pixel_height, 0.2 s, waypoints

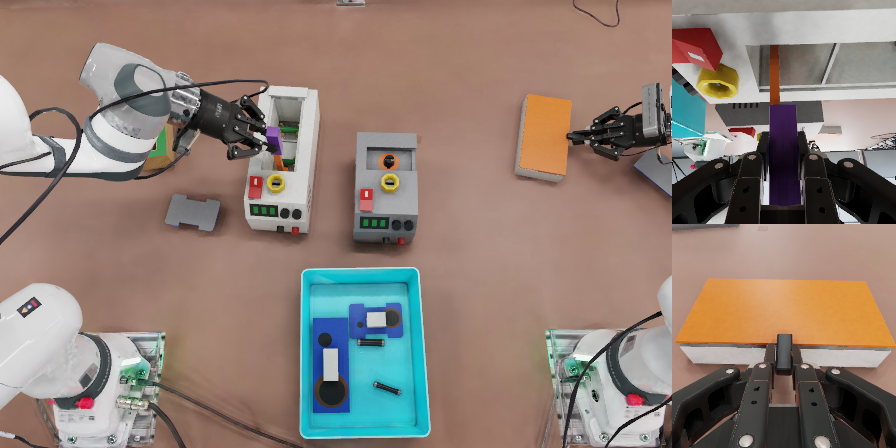R 559 1006 553, -81 56 17, 20 0 98, 15. L -141 858 469, 75 66 -5, 9 -3 100, 24. Camera 1054, -1 95 32, 100 1 0

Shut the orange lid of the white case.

R579139048500499498485 L273142196500500500476
